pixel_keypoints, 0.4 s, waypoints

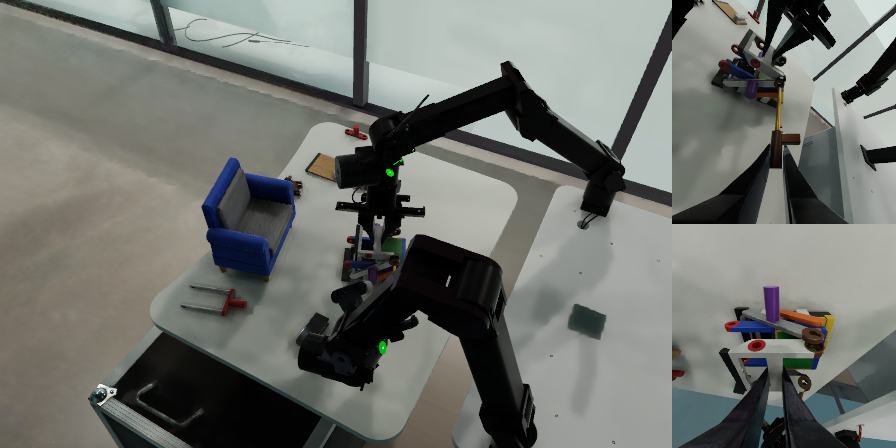R 84 32 1212, -1 76 65, 99 8 -7, 14. L 97 165 1107, 39 -35 85, 80 -33 -51, 14. Camera 1024, 0 -66 -75

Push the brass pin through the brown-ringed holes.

R545456501537524502547525502 L530685500557631503548636497
